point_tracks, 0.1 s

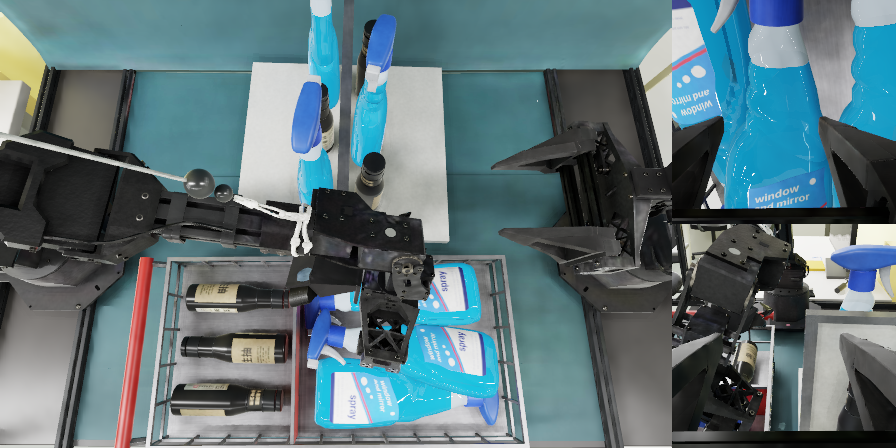R 181 -26 394, -100 1 -3, -2 -96 27, 64. L 61 151 543, -5 62 78, 18 -77 62, 54. Camera 688, 0 -28 -96
0: (629.9, 197.5, 0.398)
1: (520.7, 238.3, 0.382)
2: (509.2, 160.3, 0.405)
10: (393.7, 289.6, 0.449)
11: (382.3, 307.8, 0.566)
12: (376.6, 357.4, 0.520)

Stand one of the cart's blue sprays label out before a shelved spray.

0: (630.0, 197.5, 0.398)
1: (520.8, 238.3, 0.382)
2: (509.3, 160.2, 0.404)
10: (390.5, 299.1, 0.474)
11: (378.2, 314.1, 0.591)
12: (373.0, 361.8, 0.545)
